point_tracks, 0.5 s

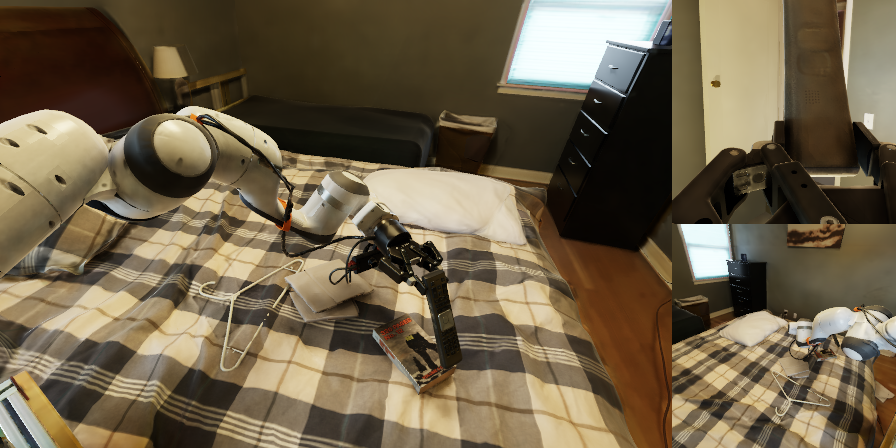R 191 119 649, 48 62 -62, 87 -24 43, 51. Camera 695, 3 -84 -55
0: (397.0, 244.3, 0.724)
1: (419.1, 290.6, 0.634)
2: (446.2, 279.0, 0.665)

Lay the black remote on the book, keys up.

0: (390.8, 258.2, 0.756)
1: (418.5, 301.0, 0.676)
2: (429.8, 295.9, 0.689)
